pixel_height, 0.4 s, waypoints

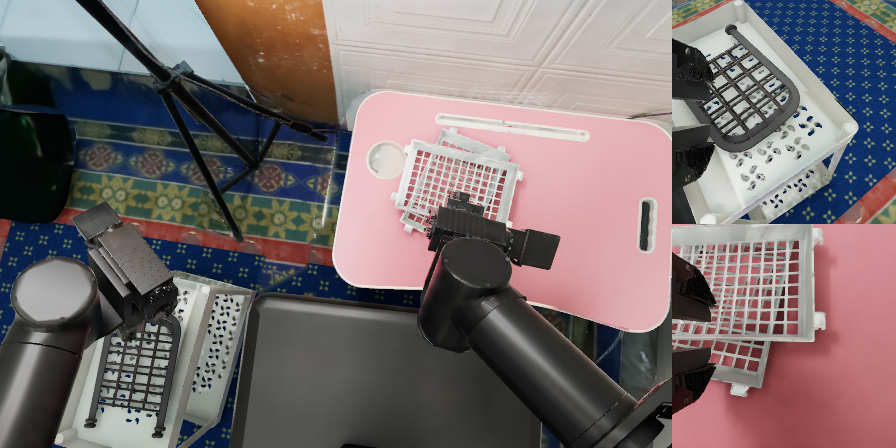R 136 812 151, 8 96 27, -26 28 -92, 24. L -377 735 -27, -37 87 -31, 65 49 58, 21. Camera 867, -8 98 18, 100 8 0

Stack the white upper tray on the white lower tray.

R452224114500500500501 L147321132500500500501
